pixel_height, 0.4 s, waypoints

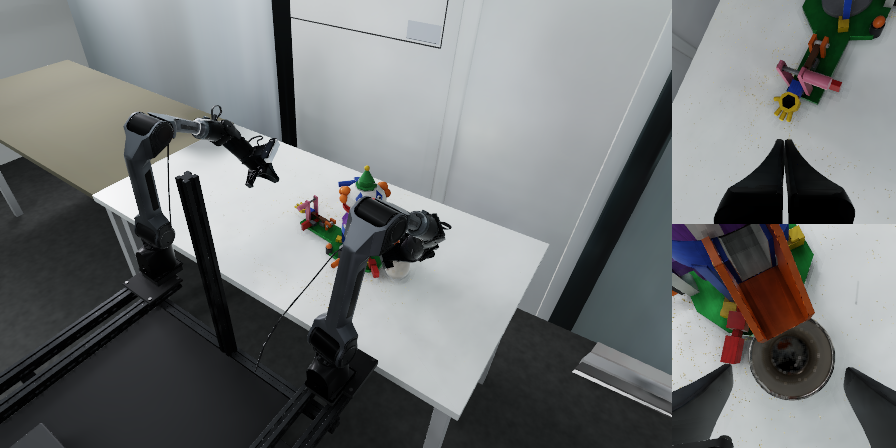R 189 874 910, -17 88 44, 95 2 32, 94. L -190 791 1191, 59 80 12, -24 32 -92, 0. Camera 948, 0 63 77, 100 -1 0

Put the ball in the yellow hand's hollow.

R403259079500500499501 L274179157500500500500
